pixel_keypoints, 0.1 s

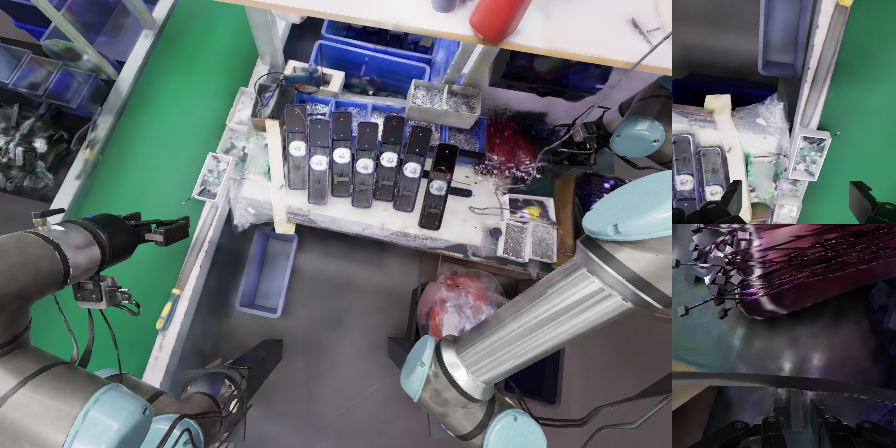R 698 -206 837, -1 25 97, -11 -96 25, 25. L -324 -9 505, 3 -24 97, -100 -8 1, 87. Camera 767, 1 -25 -97

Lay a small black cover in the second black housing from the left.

R758369501723409502720394499 L276521500300490500359497500
